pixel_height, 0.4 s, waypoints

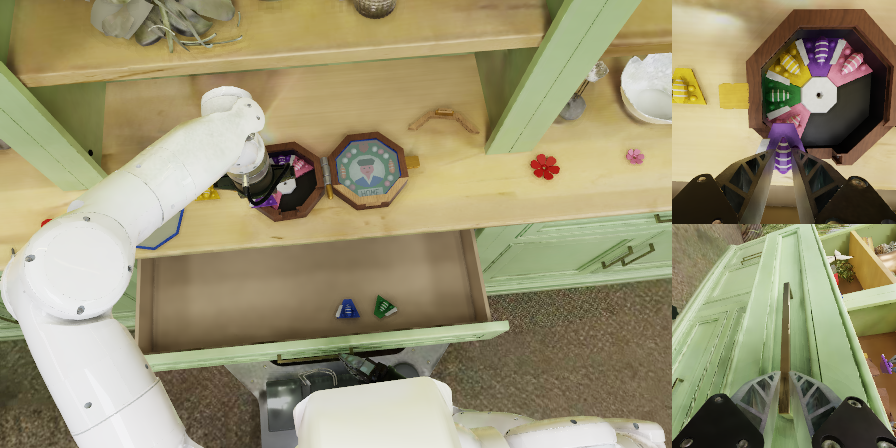R 22 1168 127, -81 19 55, -3 -96 29, 9. L -144 959 411, 2 100 9, 99 -3 14, 12. Camera 1233, 0 94 34, 100 0 0

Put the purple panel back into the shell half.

R346357067500499501491 L277193267500499497488
